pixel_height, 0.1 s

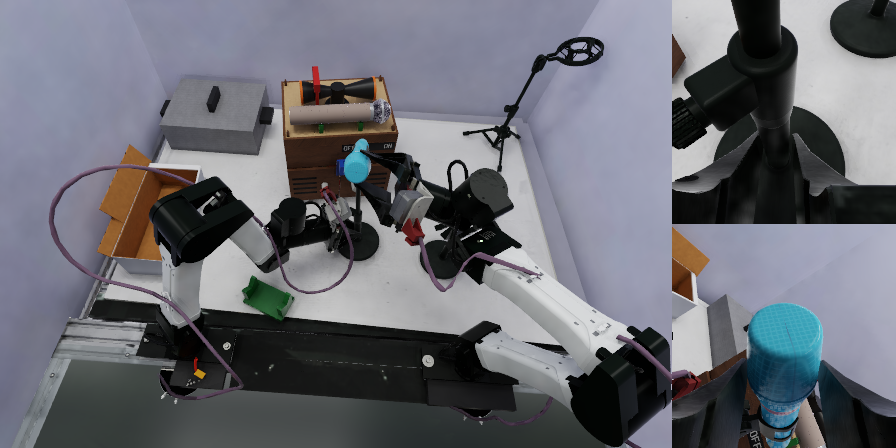R 55 482 417, -94 -19 27, 30 -83 47, 47. L 68 777 474, 93 14 33, 33 2 -94, 17. Camera 849, 2 85 53, 100 -2 0

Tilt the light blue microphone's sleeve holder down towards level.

R363175353534507491455 L354234058492499502483
